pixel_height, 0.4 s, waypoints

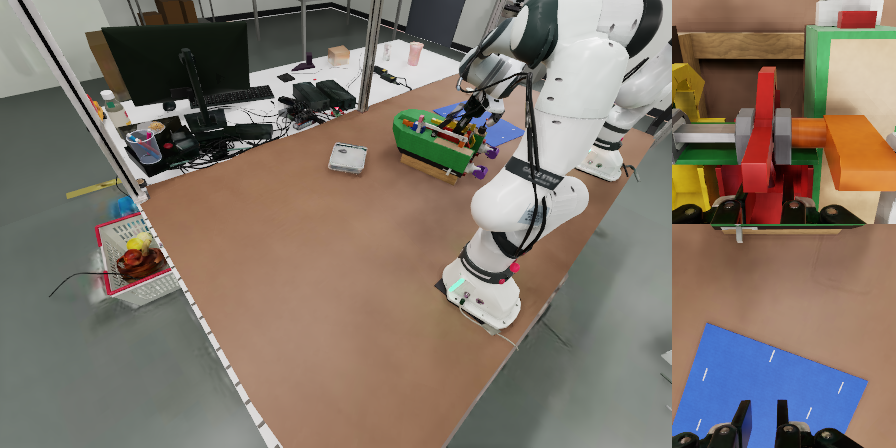R 733 372 1356, -3 100 2, -81 -4 58, 22. L 516 594 1054, -21 97 14, -57 0 -82, 23. Camera 752, 5 74 67, 100 -7 0

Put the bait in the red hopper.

R503054380500500500499 L454135161500501500501
